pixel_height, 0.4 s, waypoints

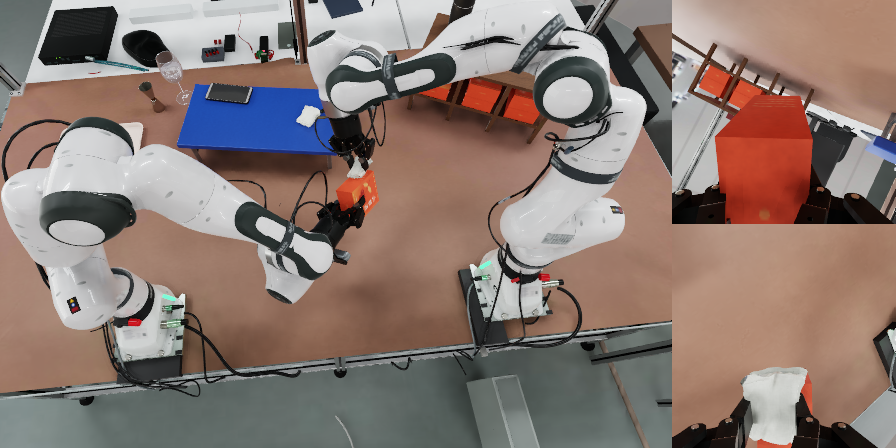R 44 891 607, 26 91 -33, 83 -38 -41, 37. L 30 930 523, 51 20 84, -81 43 39, 50. Camera 1136, -2 90 43, 100 2 0

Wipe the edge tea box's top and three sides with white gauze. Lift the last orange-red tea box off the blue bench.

R361164239500496498463 L354199202500500501461
